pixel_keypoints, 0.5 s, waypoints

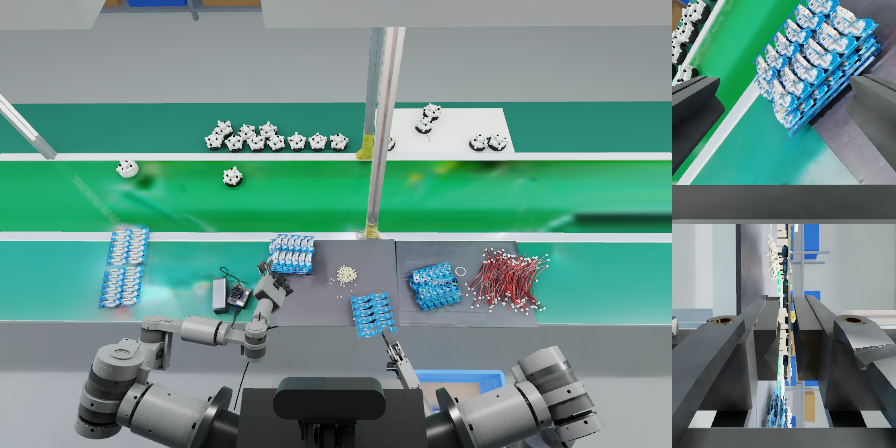R 180 396 1421, -39 -78 49, -1 -53 -85, 8. L -203 165 1409, 5 -36 93, 64 73 25, 74. Camera 1463, -1 -51 -86

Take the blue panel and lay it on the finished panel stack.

R557670497533634487534631493 L437620520453593509443571499
